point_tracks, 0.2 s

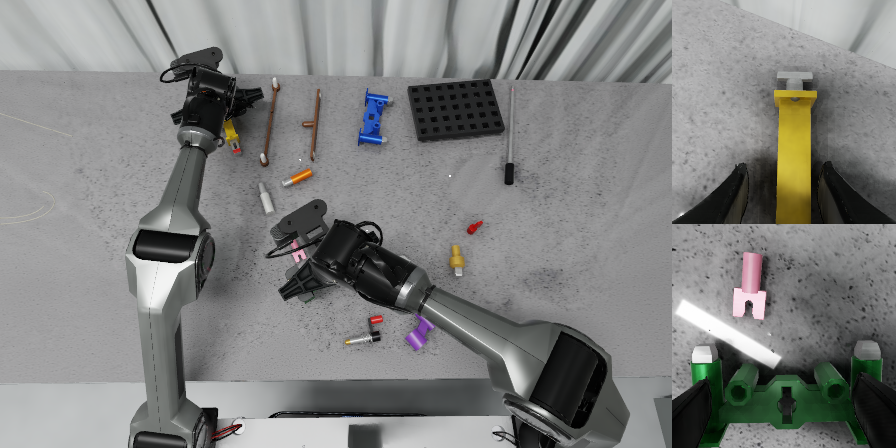R -20 73 726, -14 16 98, 83 -52 20, 77. L -234 -233 868, -23 -21 95, 92 -35 15, 39. Camera 740, 0 -37 -93
0: (333.4, 262.3, 0.608)
1: (299.4, 283.5, 0.716)
2: (348.2, 252.4, 0.736)
10: (217.5, 103.9, 0.754)
11: (233.1, 102.8, 0.873)
12: (204.7, 111.9, 0.864)

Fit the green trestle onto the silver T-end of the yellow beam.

0: (333.9, 260.7, 0.611)
1: (299.8, 281.3, 0.719)
2: (347.8, 250.8, 0.739)
10: (218.2, 102.7, 0.760)
11: (234.5, 101.0, 0.878)
12: (206.5, 109.9, 0.870)
